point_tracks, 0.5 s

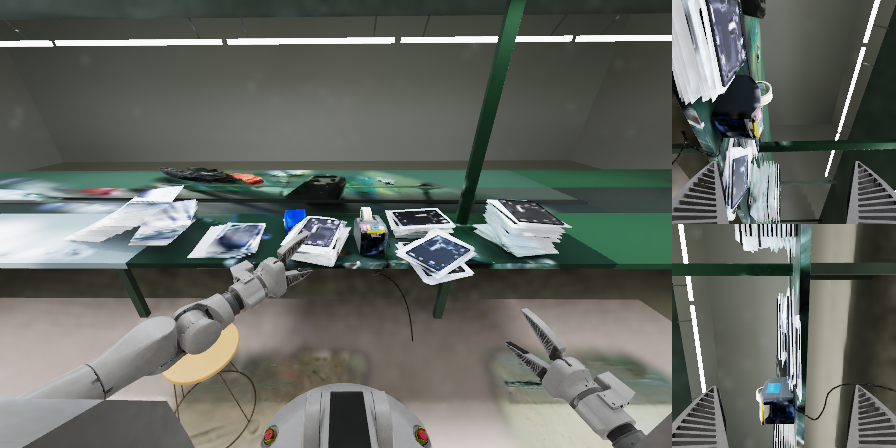R 504 291 681, -17 -45 88, 1 89 45, 119. L -83 86 733, 61 -37 70, 1 -88 -47, 119. Base. Camera 614, -1 -89 -46
0: (560.3, 371.3, 0.576)
1: (526.8, 310.8, 0.650)
2: (510.2, 346.0, 0.713)
10: (276.6, 273.3, 0.649)
11: (306.9, 232.6, 0.700)
12: (309.1, 271.2, 0.766)
base: (0.000, 0.000, 0.000)

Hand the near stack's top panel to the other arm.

0: (560.3, 371.4, 0.576)
1: (526.7, 310.9, 0.650)
2: (510.2, 346.1, 0.713)
10: (274.2, 275.0, 0.651)
11: (304.0, 234.1, 0.705)
12: (306.6, 272.9, 0.768)
